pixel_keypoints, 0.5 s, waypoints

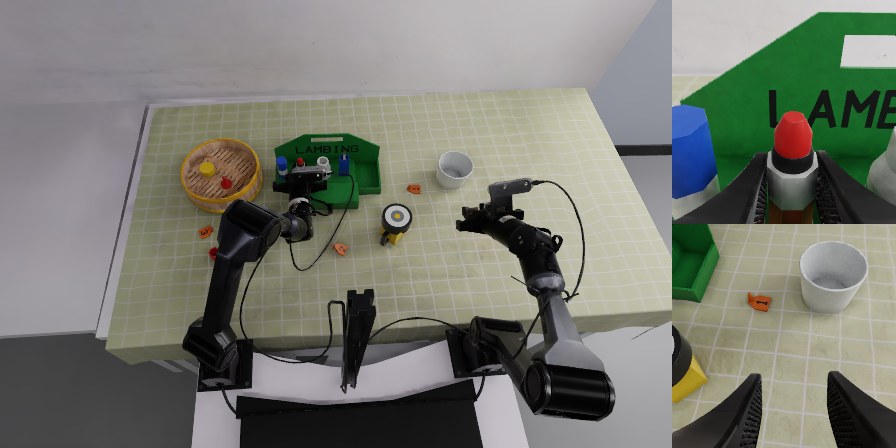R 316 -32 934, -16 -31 94, 98 -18 11, 34. L -98 -158 1139, -3 -79 62, 100 -3 1, 24. Camera 991, 0 -48 -88

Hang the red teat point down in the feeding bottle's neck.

R665504500625482500649476500 L464464500475416499455416499
